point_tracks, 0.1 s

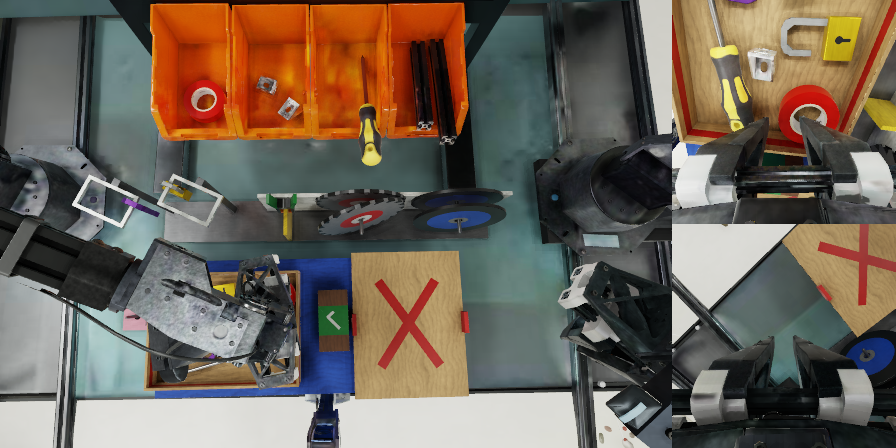R 272 128 431, -19 35 92, -77 -64 9, 20. L -81 128 549, 0 17 99, -20 -97 16, 30. Camera 682, 2 -16 -99
0: (691.3, 327.5, 0.321)
1: (595.2, 351.2, 0.429)
2: (565.8, 327.6, 0.433)
10: (262.9, 321.5, 0.431)
11: (275.7, 296.9, 0.553)
12: (281.8, 332.5, 0.545)

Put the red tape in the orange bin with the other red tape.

0: (691.5, 327.4, 0.321)
1: (595.3, 351.2, 0.429)
2: (565.9, 327.6, 0.433)
10: (262.7, 319.4, 0.441)
11: (274.1, 295.0, 0.563)
12: (280.3, 329.9, 0.555)
